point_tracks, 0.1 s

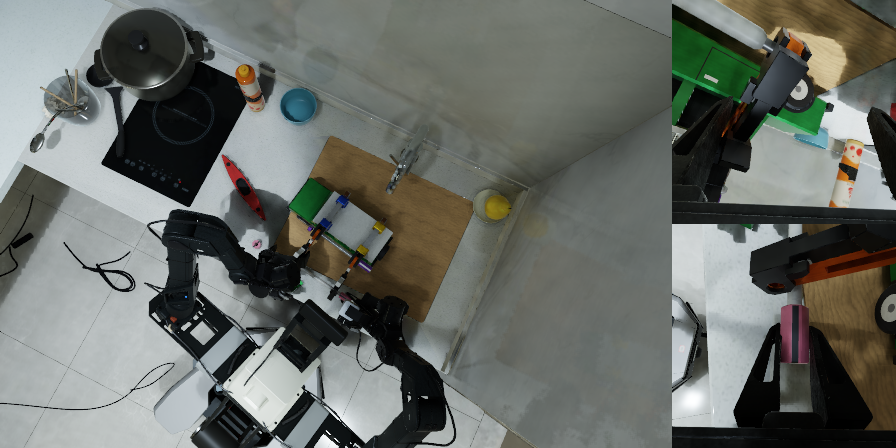R 31 212 1383, -57 -42 70, 55 -83 -5, 18. L -125 77 1378, 35 -43 83, -94 -13 32, 93. Camera 1458, 1 -16 -99
0: (373.5, 322.9, 1.299)
1: (343.3, 304.4, 1.384)
2: (350.6, 293.4, 1.382)
10: (272.3, 273.2, 1.278)
11: (273.7, 248.6, 1.396)
12: (310.2, 254.4, 1.360)

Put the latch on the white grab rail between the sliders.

0: (374.6, 323.6, 1.298)
1: (346.2, 302.6, 1.384)
2: (350.1, 296.7, 1.383)
10: (271.9, 273.0, 1.279)
11: (273.1, 248.2, 1.397)
12: (309.6, 254.1, 1.361)
